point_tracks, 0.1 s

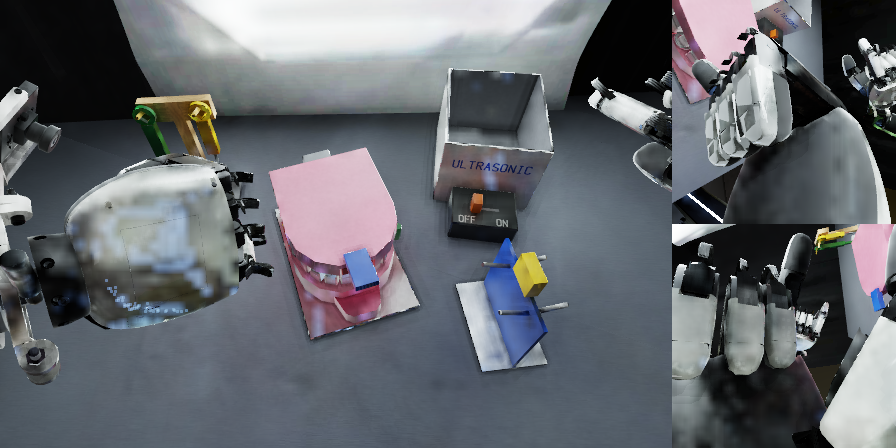R 250 -82 354, -42 0 91, 75 55 35, 53, tips 37 112 71, 39 34 79, 25 72 4, 39 72 -9, 54 69 -26. L -131 8 367, -5 31 95, 97 -20 12, 51, tips 27 -108 72, 31 -34 73, 17 -69 6, 32 -69 -7, 46 -70 -20. Camera 485, -5 -59 -81
0: (848.7, 84.5, 0.245)
1: (608.5, 98.3, 0.341)
2: (652.7, 153.7, 0.367)
3: (0.037, 0.112, 0.071)
4: (0.039, 0.034, 0.079)
5: (0.025, 0.072, 0.004)
6: (0.039, 0.072, -0.009)
7: (0.054, 0.069, -0.026)
10: (129.4, 174.9, 0.253)
11: (226.7, 225.0, 0.371)
12: (144.8, 241.3, 0.363)
13: (0.027, -0.108, 0.072)
14: (0.031, -0.034, 0.073)
15: (0.017, -0.069, 0.006)
16: (0.032, -0.069, -0.007)
17: (0.046, -0.070, -0.020)

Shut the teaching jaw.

0: (849.0, 84.3, 0.245)
1: (606.8, 95.9, 0.340)
2: (654.4, 155.5, 0.368)
3: (0.037, 0.111, 0.071)
4: (0.040, 0.034, 0.079)
10: (63.4, 164.3, 0.251)
11: (185.7, 214.8, 0.370)
12: (93.2, 237.1, 0.359)
13: (0.026, -0.109, 0.073)
14: (0.031, -0.033, 0.074)
